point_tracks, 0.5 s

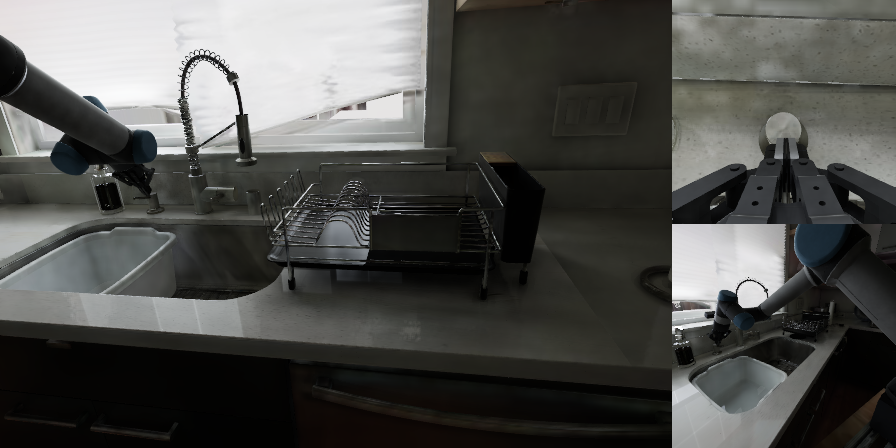R -564 -103 1183, 12 61 78, 99 0 -15, 1. Camera 395, -5 -93 -37
0: (123.3, 159.1, 1.088)
1: (141.9, 189.0, 1.184)
2: (148.5, 188.9, 1.181)

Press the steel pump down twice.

0: (123.5, 163.8, 1.091)
1: (142.0, 193.6, 1.186)
2: (148.2, 193.5, 1.183)
